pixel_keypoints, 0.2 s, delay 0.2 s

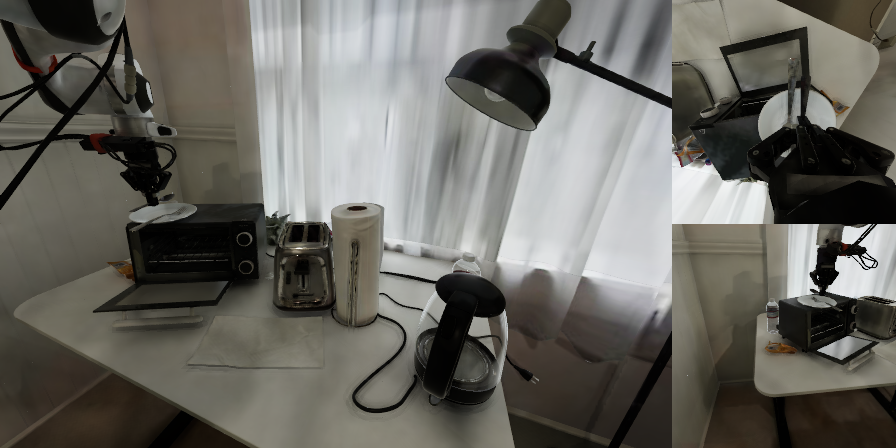R -511 -64 735, -1 93 36, -100 -4 6, 7. Camera 470, 2 -94 -34

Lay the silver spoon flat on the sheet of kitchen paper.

R325408389340480397332481388
